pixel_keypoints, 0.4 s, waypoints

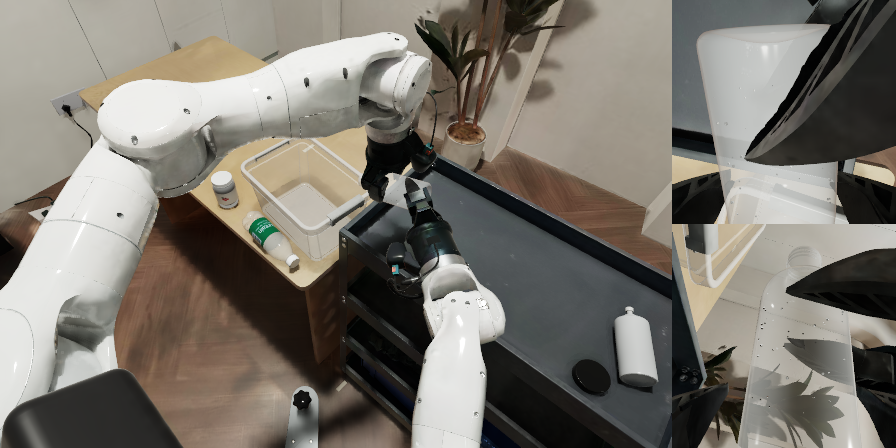R 147 -49 757, -16 -74 66, -28 -61 -75, 74. L 97 -73 779, 9 54 84, -56 72 -40, 56. Camera 816, -1 -64 -77

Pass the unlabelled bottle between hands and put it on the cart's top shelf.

R600534498581475483577441514 L552377500543460504559426497
